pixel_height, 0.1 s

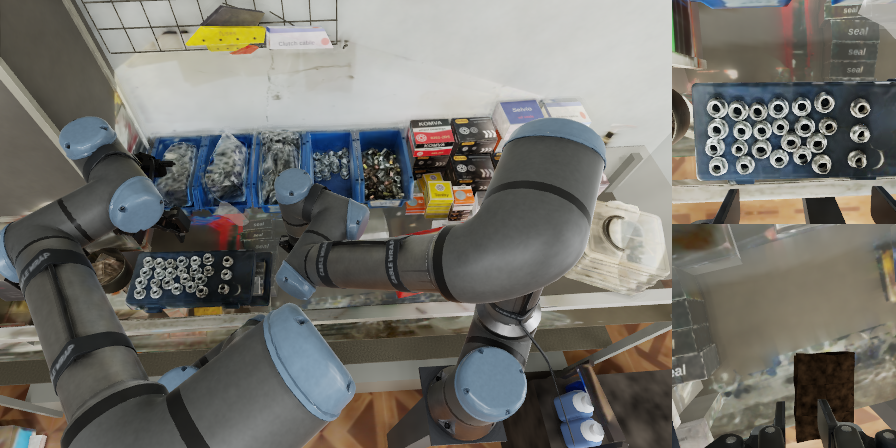R -75 926 489, 5 100 -1, 98 -5 -17, 26. L -382 746 442, 0 100 0, 100 0 3, 87. Camera 964, -1 84 54, 100 1 0

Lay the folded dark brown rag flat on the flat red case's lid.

R311259038501500505501 L163240218500500500501
